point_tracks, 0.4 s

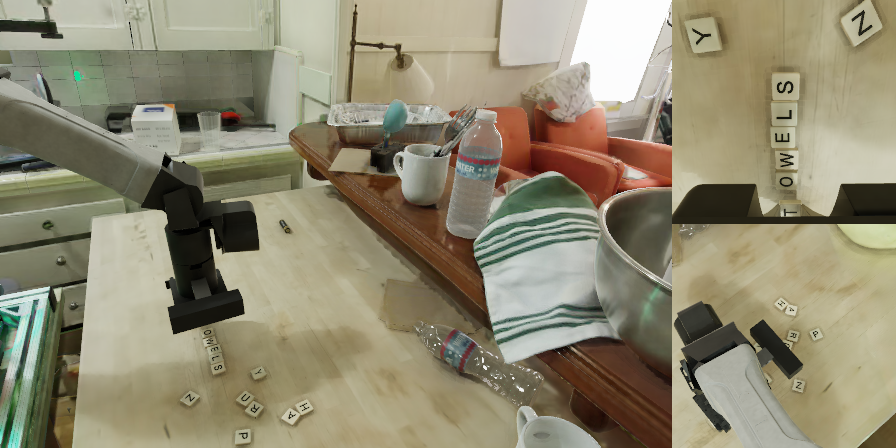R -223 152 688, -1 88 47, -90 20 -38, 15. Camera 482, 4 -89 -46
0: (190.2, 254.5, 0.632)
1: (212.6, 312.6, 0.695)
2: (191.0, 318.6, 0.682)

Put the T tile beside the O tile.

0: (193.3, 259.4, 0.638)
1: (211.3, 317.8, 0.699)
2: (194.1, 322.3, 0.688)
